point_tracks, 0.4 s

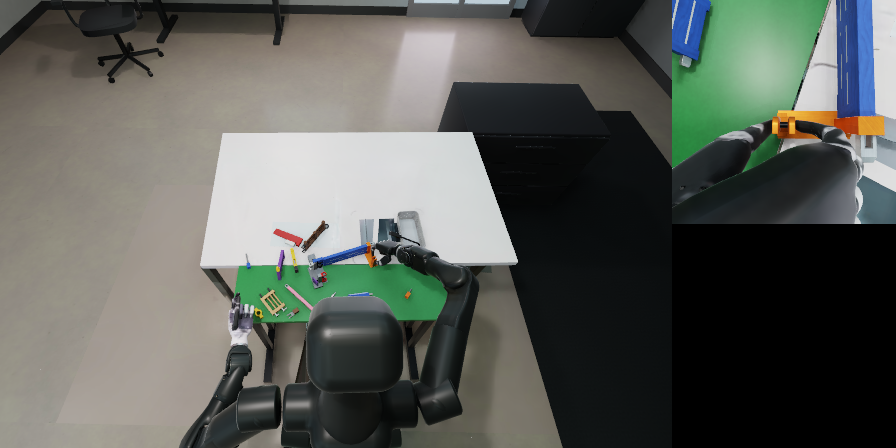R 154 149 1361, -40 65 65, -34 -76 55, 18, tips 2 93 166, 2 132 184, -10 96 122, -27 101 119, -48 106 117. L -330 241 1134, 11 -98 -18, -33 -21 92, 21, tips -4 104 163, -3 145 171, 7 110 114, 24 113 115, 42 111 114. Camera 1249, 1 -56 -83
0: (388.8, 242.7, 1.284)
1: (375.9, 264.6, 1.351)
2: (372.2, 256.9, 1.372)
3: (0.002, 0.093, 0.166)
4: (0.002, 0.132, 0.184)
5: (-0.010, 0.096, 0.122)
6: (-0.027, 0.101, 0.119)
7: (-0.048, 0.106, 0.117)
10: (236.5, 328.0, 1.156)
11: (238.1, 293.0, 1.153)
12: (238.9, 297.8, 1.115)
13: (-0.004, 0.104, 0.163)
14: (-0.003, 0.145, 0.171)
15: (0.007, 0.110, 0.114)
16: (0.024, 0.113, 0.115)
17: (0.042, 0.111, 0.114)

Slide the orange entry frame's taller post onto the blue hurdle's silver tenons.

0: (389.2, 242.6, 1.283)
1: (377.0, 266.1, 1.347)
2: (371.8, 255.5, 1.376)
3: (0.002, 0.090, 0.167)
4: (0.002, 0.135, 0.185)
10: (236.5, 328.0, 1.156)
11: (238.1, 292.7, 1.155)
12: (238.9, 298.0, 1.114)
